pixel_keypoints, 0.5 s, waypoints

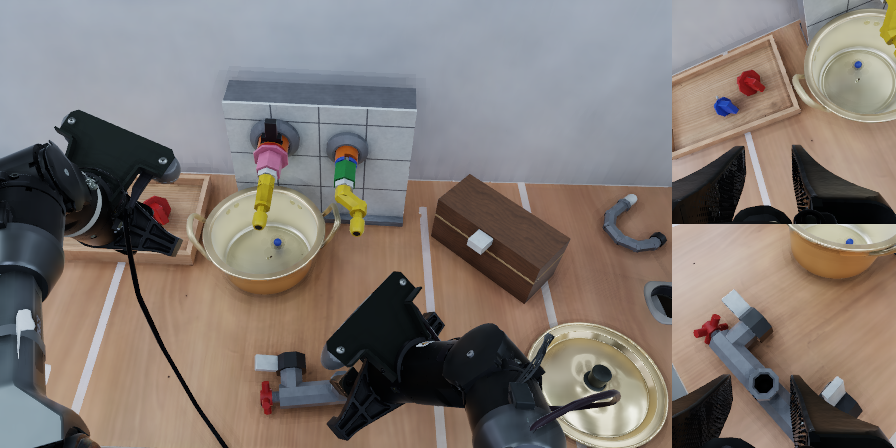R 19 163 666, -49 19 85, 64 -58 50, 40. L -235 -1 672, 0 12 99, 92 39 -5, 33. Camera 702, 0 -64 -77

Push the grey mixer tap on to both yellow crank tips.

R565734557488762546522704548 L249476500316514500270485500
